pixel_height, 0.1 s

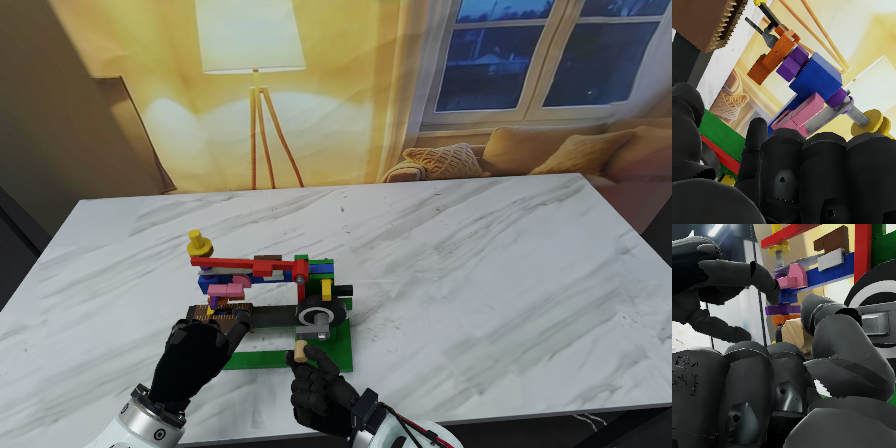R -66 545 272, -27 -46 85, 90 -44 4, 15, tips 22 -131 198, 27 -142 195, -1 -111 118, 8 -116 107, 22 -114 97. L -187 526 303, 20 69 70, 28 -72 63, 45, tips -23 128 201, -11 173 196, -10 125 107, -2 127 93, 8 125 80. Camera 704, -1 70 72, 100 2 0

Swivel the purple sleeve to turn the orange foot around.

R300351159500500500485t500500500i500499501 L225332171503502481499t500500500i500500500l500500500
